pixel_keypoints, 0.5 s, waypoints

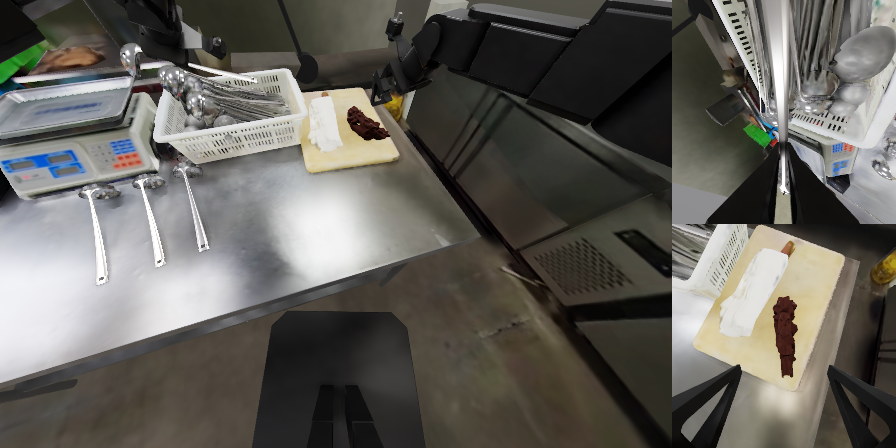R 140 -343 502, -32 1 95, 82 -50 28, 99. L -371 -384 437, -44 -14 88, -5 99 13, 9. Base. Camera 437, 1 -50 -86

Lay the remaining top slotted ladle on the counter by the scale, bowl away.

R586253500534320498569298502 L257232389299292417299278419 B500500501
